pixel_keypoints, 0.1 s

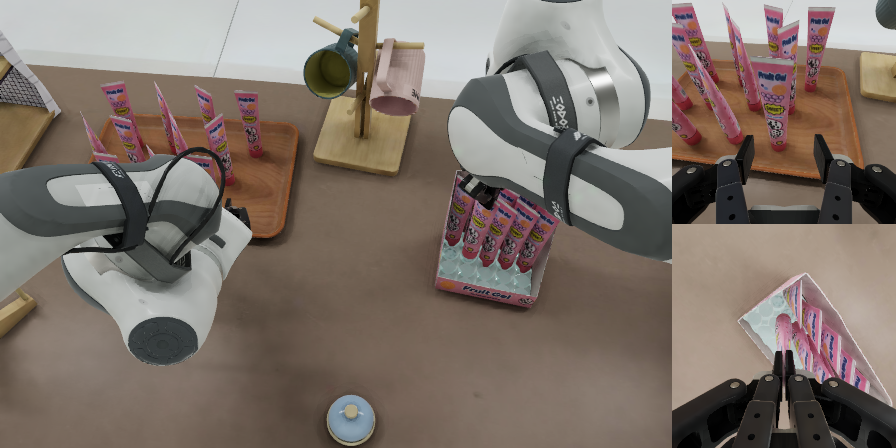R 212 -35 844, 1 54 84, 76 -55 35, 5. L -194 -26 928, -5 -42 90, 100 -4 4, 57. Camera 851, -1 -57 -82

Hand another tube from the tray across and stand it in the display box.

R668374511645463511654452509 L358525517397471515345476516
